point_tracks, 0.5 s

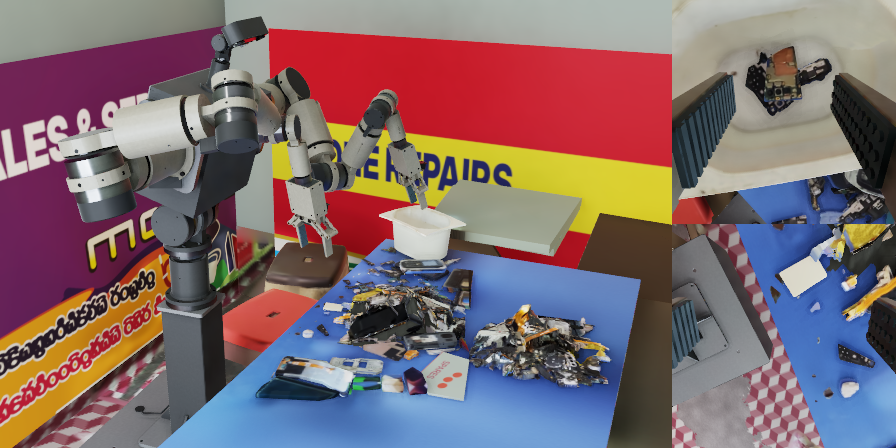R -46 62 1811, 15 87 47, 70 24 -67, 75. L 230 -62 2151, 31 84 45, 42 30 -86, 48. Camera 833, 0 -94 -34
0: (308.2, 205.4, 1.754)
1: (303.0, 244.9, 1.843)
2: (330.8, 255.8, 1.779)
10: (406.7, 164.4, 2.097)
11: (424.5, 205.3, 2.122)
12: (412.1, 198.5, 2.180)

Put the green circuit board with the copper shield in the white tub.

done
